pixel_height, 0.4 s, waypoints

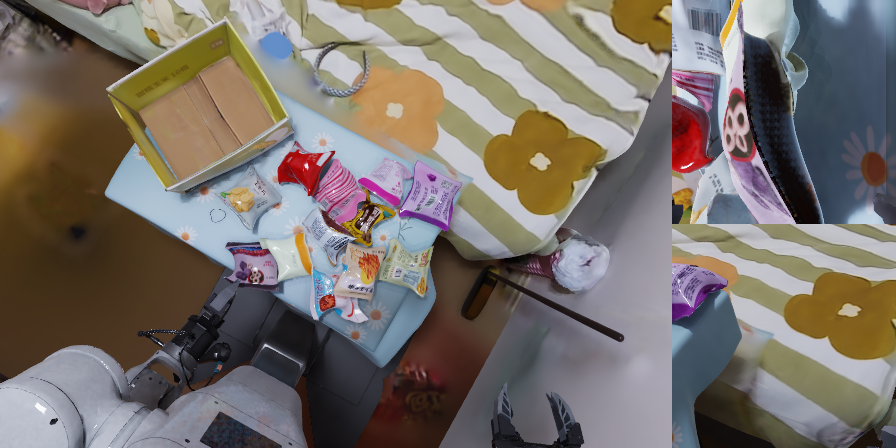R 338 794 -266, 9 58 81, 99 1 -12, 79. L -223 962 -99, 50 51 70, -29 86 -41, 72. Camera 1039, 0 100 5, 100 0 0

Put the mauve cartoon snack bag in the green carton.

L253267047501500499499
